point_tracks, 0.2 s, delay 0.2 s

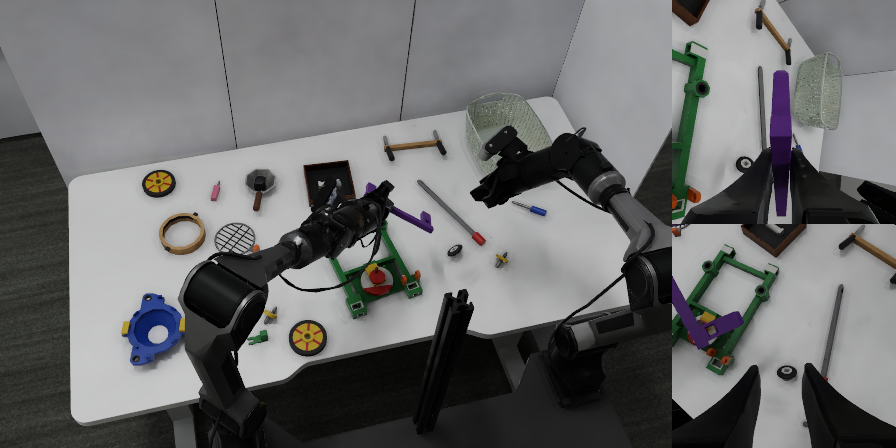R 269 -65 1281, -51 20 84, 62 -59 52, 27. L 88 -33 1287, 48 -24 84, 49 -73 -48, 10. Camera 1231, 0 -58 -81
0: (530.4, 171.6, 1.180)
1: (475.5, 196.0, 1.268)
2: (488.6, 181.7, 1.293)
10: (353.7, 221.2, 1.186)
11: (387.8, 200.0, 1.279)
12: (379.5, 211.9, 1.294)

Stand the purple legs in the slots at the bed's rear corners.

0: (555.7, 177.4, 1.186)
1: (506.1, 195.0, 1.289)
2: (525.4, 185.2, 1.306)
10: (351.9, 233.0, 1.189)
11: (382.6, 221.9, 1.292)
12: (379.2, 231.8, 1.297)
